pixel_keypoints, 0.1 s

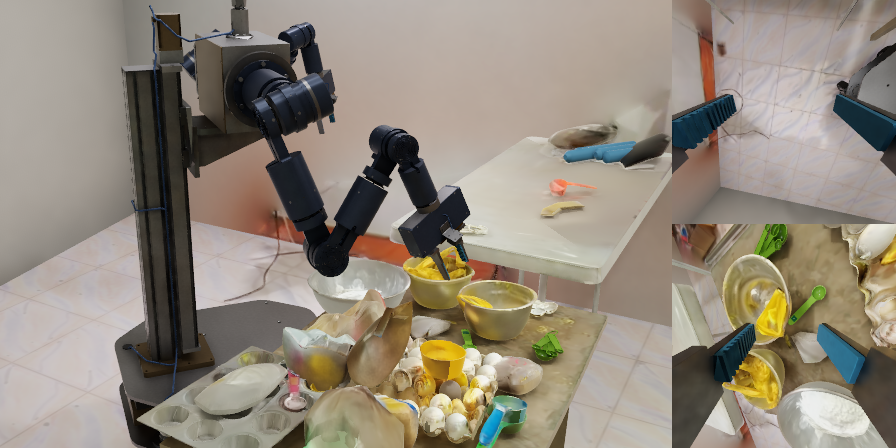R 260 91 1722, 41 80 44, -69 59 -43, 58. L -30 -326 2568, 21 88 43, -35 47 -81, 92. Base. Head -44 53. Camera 863, 0 -94 -34

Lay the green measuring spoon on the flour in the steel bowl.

R607503492633556492610582498 L483300500485361500497342500 B500500500
